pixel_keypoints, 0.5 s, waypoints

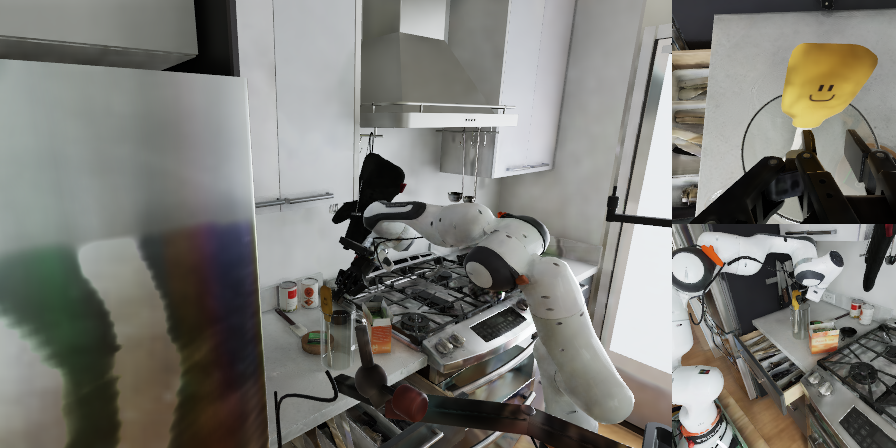R 8 241 1270, -60 78 -19, -55 -23 80, 28. Camera 782, 0 -97 -25

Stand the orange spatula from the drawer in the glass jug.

R538532501526582483508567517
